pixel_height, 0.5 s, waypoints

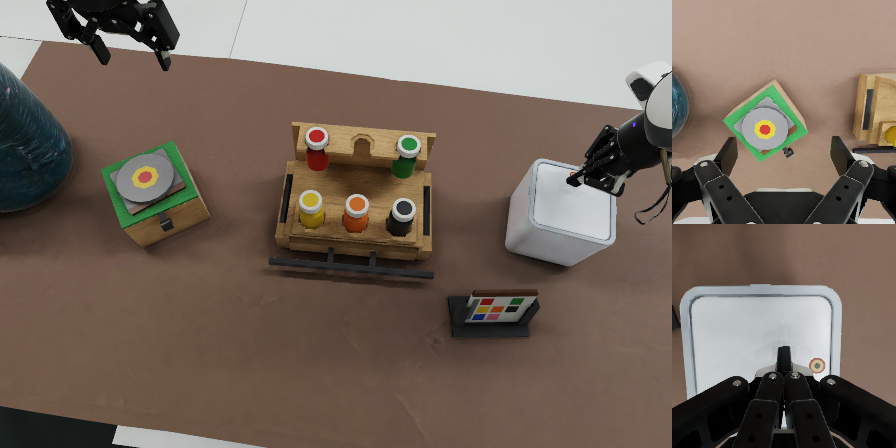R 417 624 377, -25 96 7, 28 0 96, 0. L -282 472 476, 0 100 0, 99 0 -12, 88. Camera 777, 1 91 42, 100 -1 0

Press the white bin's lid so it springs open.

R575185136500499500500
